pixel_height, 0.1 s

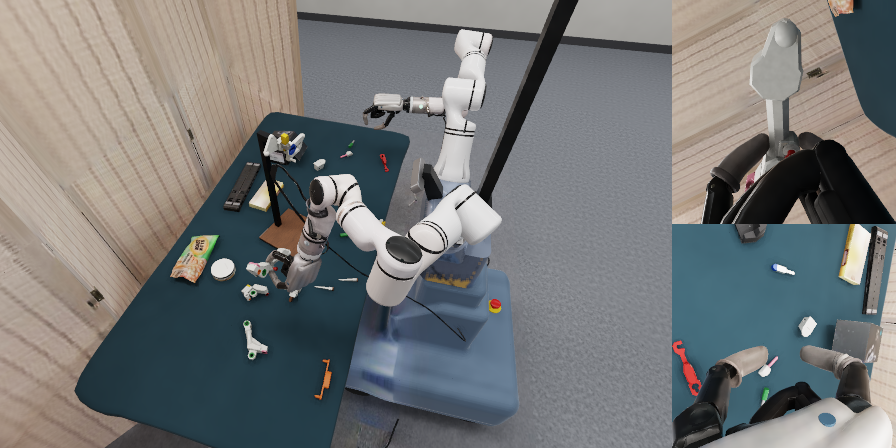R 128 815 1163, -54 82 -18, -84 -52 12, 28, tips 14 94 120, 4 122 150, -8 77 94, -25 82 78, -43 76 77. L -167 772 516, -96 19 21, 7 88 -47, 22, tips 18 95 116, 44 116 141, 34 76 79, 51 74 70, 61 81 51. Camera 1053, 0 76 64, 100 0 0

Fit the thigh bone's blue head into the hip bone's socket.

R371126238500500500507t500500500i500499500l500500500 L274243297513502502478t500500500
